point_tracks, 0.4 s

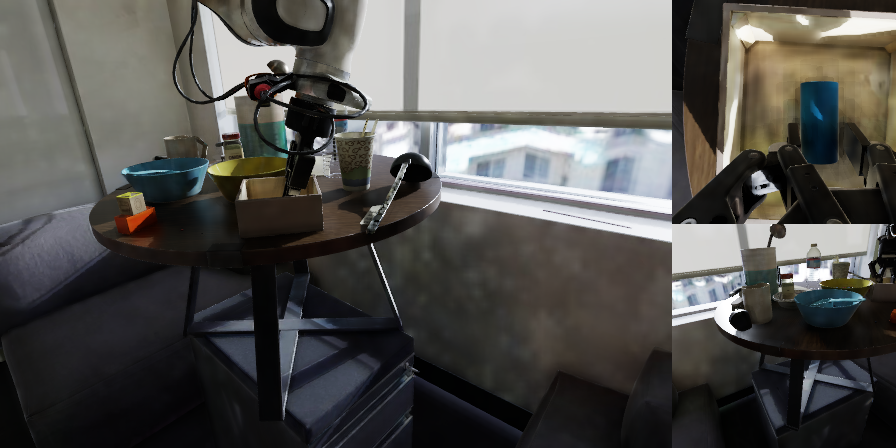R -79 -43 642, -28 91 30, -19 -36 91, 38. Camera 227, -5 -93 -36
0: (307.4, 129.0, 0.606)
1: (291.0, 203.9, 0.615)
2: (288.2, 193.7, 0.668)

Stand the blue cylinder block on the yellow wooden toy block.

0: (305.9, 136.8, 0.609)
1: (290.0, 211.1, 0.622)
2: (287.1, 199.7, 0.674)
